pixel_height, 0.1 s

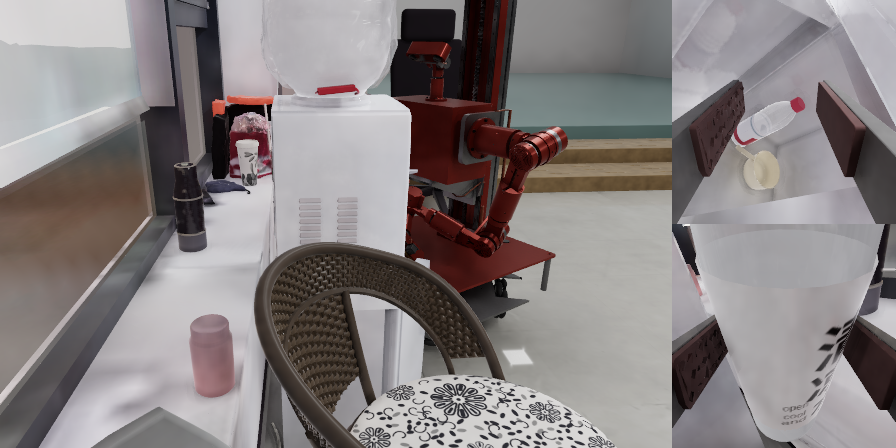R -155 478 1491, -61 11 -79, -77 15 61, 61. L 169 620 1279, -19 30 -94, -64 -76 -11, 44. Camera 969, 0 34 94, 100 0 0

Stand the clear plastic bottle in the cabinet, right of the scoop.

R296216463503477502481 L396275349491512484501
